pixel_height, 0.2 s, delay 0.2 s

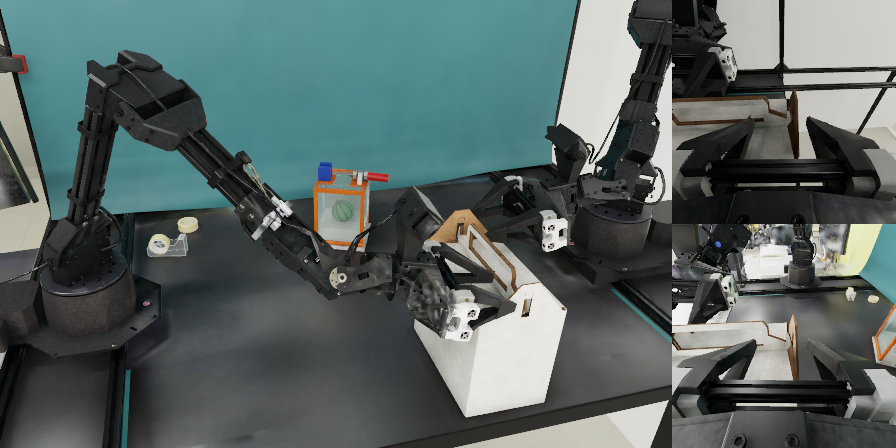R 220 429 761, -97 17 -17, -17 1 99, 60. L 201 432 595, 97 17 17, 18 -2 -98, 60. Camera 627, 0 49 87, 100 0 0

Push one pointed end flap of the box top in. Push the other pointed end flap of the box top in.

R485233192501498500501 L496282194501500500501
